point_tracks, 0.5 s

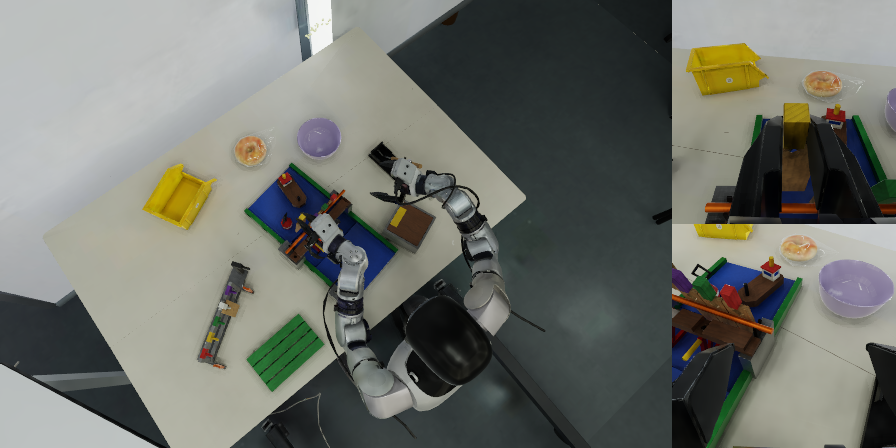R 112 -116 1131, -86 -16 49, 32 -91 26, 82. L -85 -14 1084, -74 -56 37, 66 -71 25, 12. Camera 1215, 0 -30 -95
0: (423.4, 184.9, 1.072)
1: (373.3, 197.0, 1.118)
2: (385.1, 162.2, 1.145)
10: (337.7, 246.4, 1.040)
11: (306.3, 213.8, 1.088)
12: (297.4, 223.0, 1.080)

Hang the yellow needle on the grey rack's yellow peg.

10: (312.7, 277.0, 0.986)
11: (273.2, 250.7, 1.032)
12: (268.5, 257.7, 1.026)
